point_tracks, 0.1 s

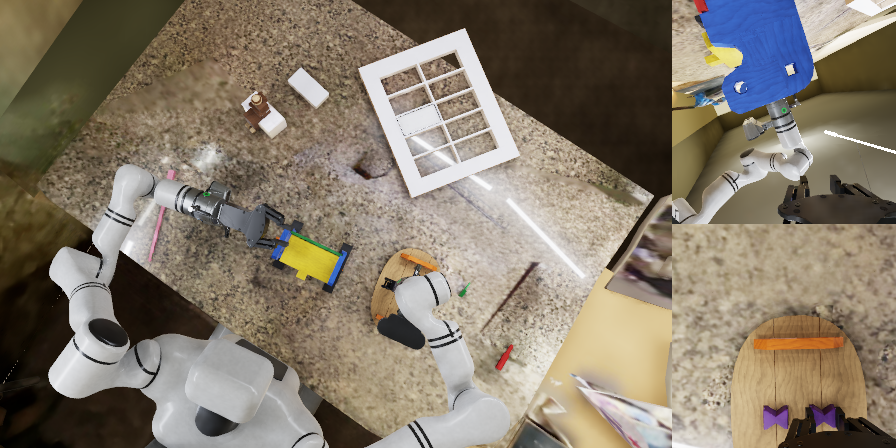R 149 157 1127, -1 11 99, -92 -40 3, 26. L -102 21 914, 93 33 -17, 29 -93 -22, 30. Camera 1163, 1 -11 -99
0: (405.5, 290.3, 1.008)
1: (406.1, 292.7, 1.126)
2: (388.8, 285.1, 1.128)
10: (229.8, 214.9, 0.934)
11: (287.5, 223.0, 0.908)
12: (280.7, 246.7, 0.919)

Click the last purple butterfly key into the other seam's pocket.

0: (405.5, 290.3, 1.008)
1: (408.9, 293.9, 1.126)
2: (386.0, 284.0, 1.128)
10: (229.8, 214.8, 0.934)
11: (287.6, 222.8, 0.908)
12: (280.7, 246.8, 0.919)
